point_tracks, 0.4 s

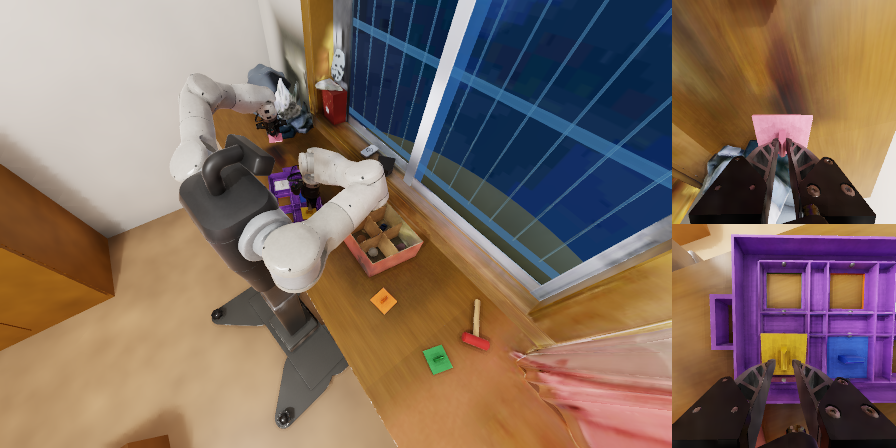R -113 -75 1100, -15 60 79, -23 -79 56, 25. L -322 -471 1301, -9 24 97, -97 19 -14, 7. Camera 913, 0 -58 -82
0: (312.6, 187.9, 1.006)
1: (311.5, 210.9, 1.088)
2: (309.8, 203.3, 1.113)
10: (271.1, 120.1, 1.185)
11: (272.2, 135.1, 1.299)
12: (277.5, 134.4, 1.303)

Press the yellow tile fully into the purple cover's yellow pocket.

0: (314.1, 190.4, 1.019)
1: (311.7, 213.0, 1.100)
2: (310.0, 205.5, 1.125)
10: (271.1, 120.1, 1.185)
11: (273.0, 135.0, 1.299)
12: (276.8, 134.5, 1.302)
